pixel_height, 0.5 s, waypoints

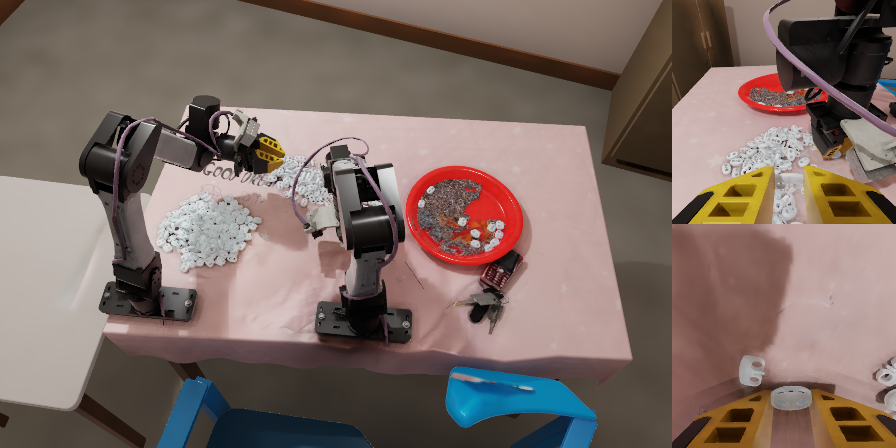R 34 1152 674, 8 100 1, -15 0 99, 20. L -127 1013 787, 98 9 -17, -17 -2 -98, 16. Camera 1162, 0 85 52, 100 0 0

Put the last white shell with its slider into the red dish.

R349223060509518525493 L279158149500500500495
